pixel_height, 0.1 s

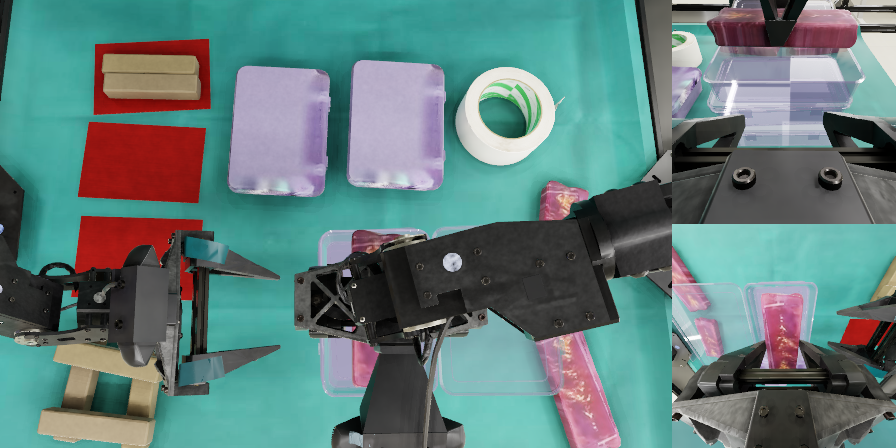R 55 530 34, 0 100 0, -100 0 -1, 54. L -53 568 30, 94 34 1, 2 0 -100, 64. Camera 680, 3 98 21, 100 -3 0

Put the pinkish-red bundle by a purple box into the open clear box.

R379309132500500500486 L269312112500500500501
